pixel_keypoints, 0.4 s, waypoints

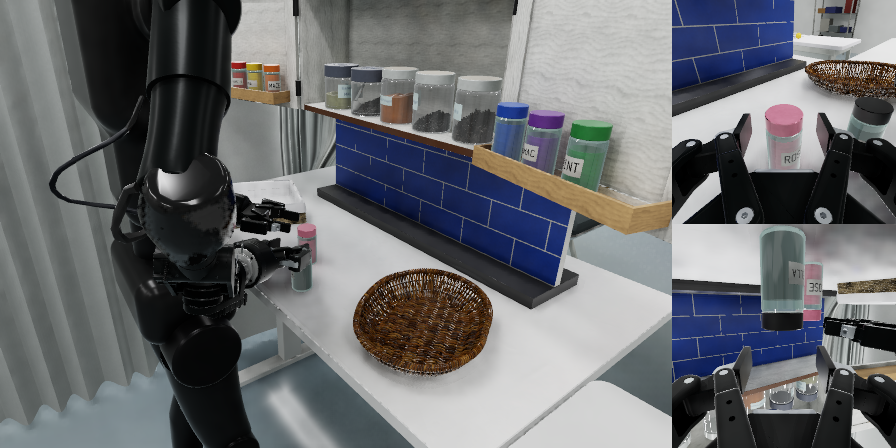R -87 44 908, 42 -17 89, -90 -18 39, 62. L -99 -4 1050, 97 21 -15, -23 40 -89, 64. Camera 519, 0 -91 -41

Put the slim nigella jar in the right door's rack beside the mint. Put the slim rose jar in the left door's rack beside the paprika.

R433569554484554547447540548 L422504507467533508476510507
